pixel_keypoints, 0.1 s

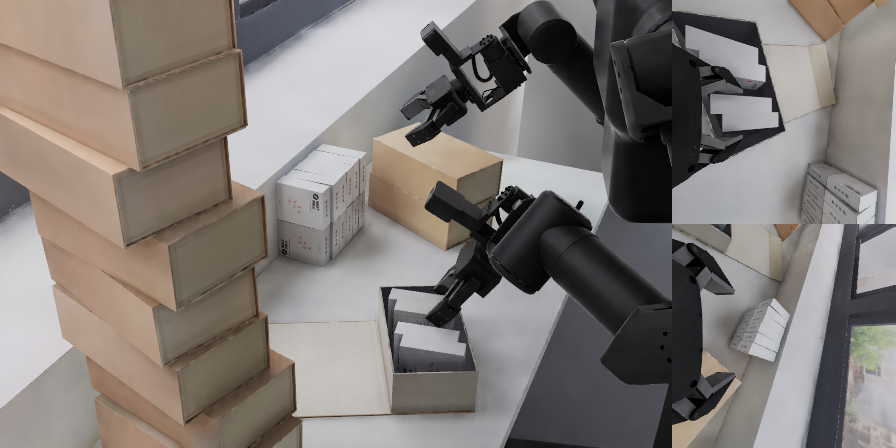R 113 -163 1545, -79 53 30, -1 -50 86, 107. L 156 122 1320, -54 64 55, 26 -49 83, 65. Camera 850, 0 -86 -50

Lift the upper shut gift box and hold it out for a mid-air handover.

R619305499564385502562344499 L653542498607592499598642496
